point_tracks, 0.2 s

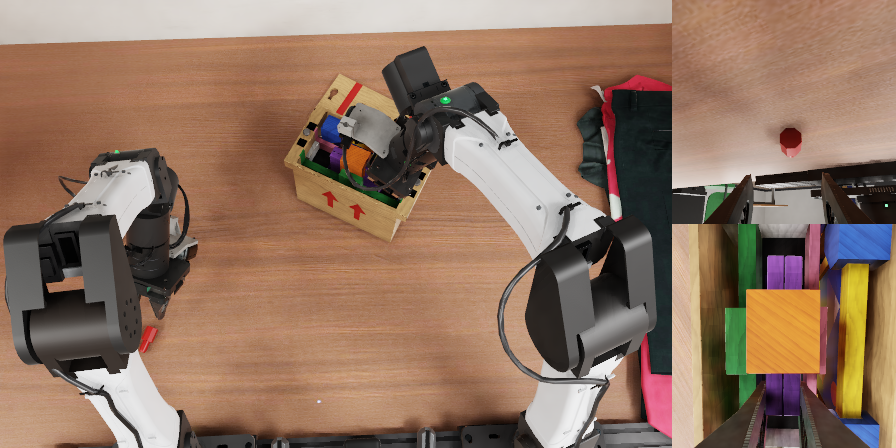R 64 -78 851, -33 19 92, 46 -82 33, 18. L -284 128 856, -19 79 58, 94 31 -11, 40. Camera 896, 0 -36 -93
0: (415.5, 147.4, 0.740)
1: (373.2, 182.5, 0.844)
2: (384.2, 162.5, 0.857)
10: (148.0, 247.6, 0.786)
11: (166.1, 314.9, 0.853)
12: (130.4, 302.0, 0.859)

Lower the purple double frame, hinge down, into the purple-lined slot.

0: (415.4, 153.7, 0.753)
1: (376.7, 183.3, 0.861)
2: (382.4, 172.9, 0.868)
10: (148.0, 247.6, 0.786)
11: (166.0, 314.8, 0.853)
12: (130.5, 302.0, 0.859)
